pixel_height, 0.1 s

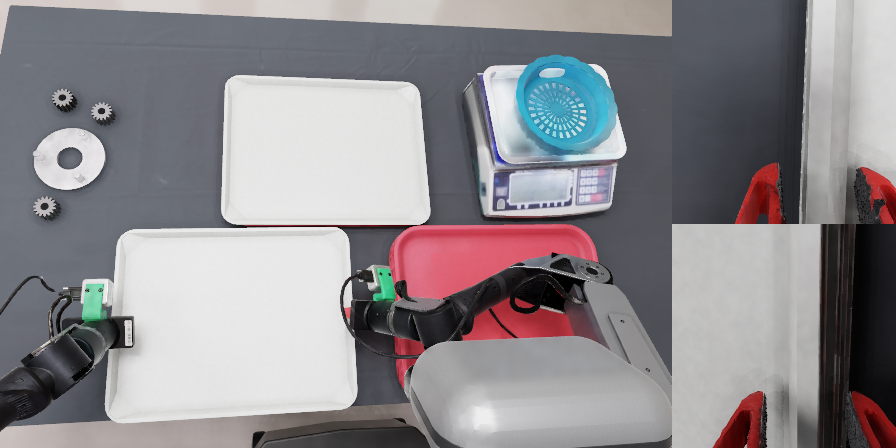R 154 938 94, -41 89 19, 91 41 4, 24. L -284 938 74, -2 94 34, 100 1 5, 24. Camera 1010, 12 95 28, 99 -13 0

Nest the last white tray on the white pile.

R355313083499500500501 L111321083499500500501
